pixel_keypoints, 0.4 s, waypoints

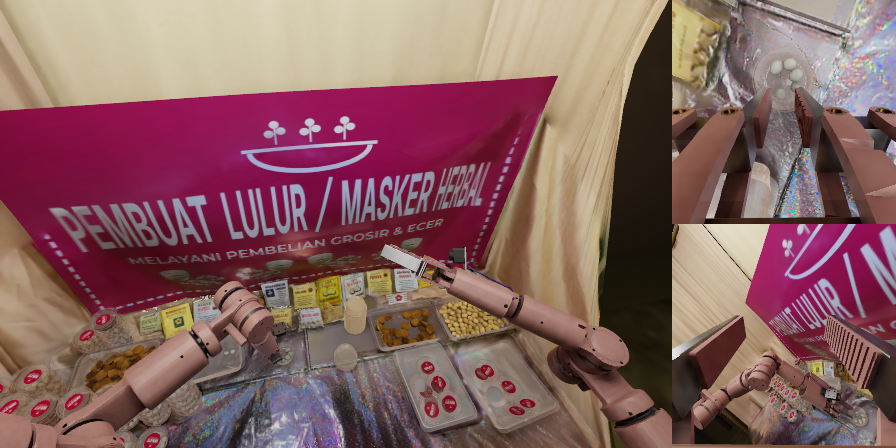R 90 45 543, -88 -39 28, 28 5 96, 68. L -154 331 826, 10 62 78, 49 65 -58, 21. Base. Camera 833, 0 -77 -63

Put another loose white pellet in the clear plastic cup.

R621586501549541496555539505 L422665493439705488432678495 B500500500
